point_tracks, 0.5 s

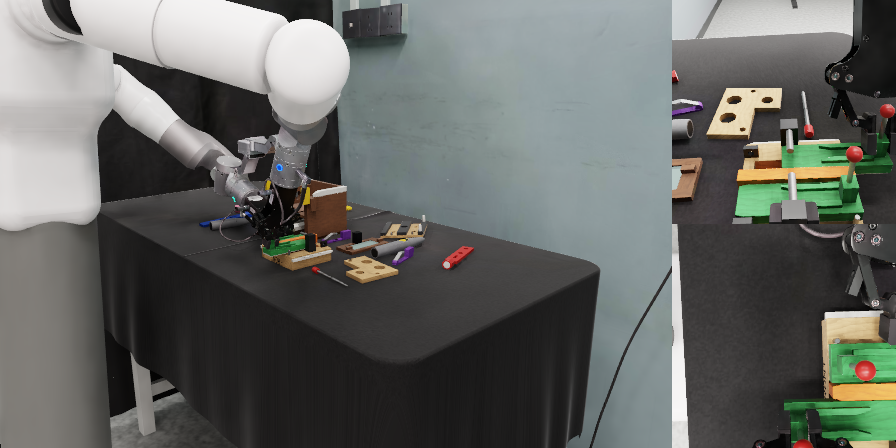R -123 30 1051, -25 80 54, 78 -16 60, 11. L -107 14 1153, 60 49 -63, -78 17 -60, 16. Camera 360, -1 -97 -26
0: (283.8, 186.7, 0.986)
1: (264.0, 241.4, 1.042)
2: (277.9, 238.5, 1.061)
10: (255.4, 203.8, 1.229)
11: (277.2, 232.5, 1.142)
12: (291.7, 229.5, 1.164)

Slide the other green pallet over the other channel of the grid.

0: (290.4, 185.9, 0.996)
1: (272.8, 239.6, 1.055)
2: (281.7, 237.7, 1.067)
10: (255.5, 203.8, 1.230)
11: (280.5, 231.8, 1.147)
12: (288.6, 230.2, 1.159)
